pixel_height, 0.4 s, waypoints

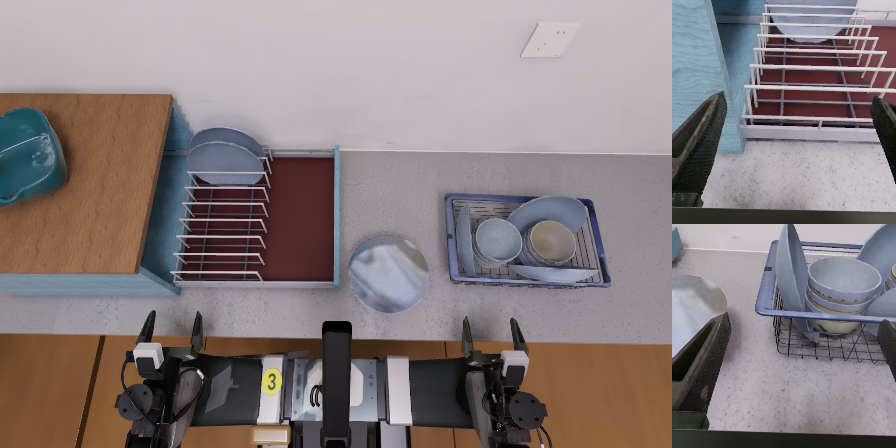R 326 830 117, 2 10 100, 100 -3 -2, 88. L -334 835 129, 1 11 99, 100 -1 -1, 88. Camera 1025, 0 92 38, 100 -1 0

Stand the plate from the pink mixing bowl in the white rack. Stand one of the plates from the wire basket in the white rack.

R490317215478496496445 L182309204491510480446
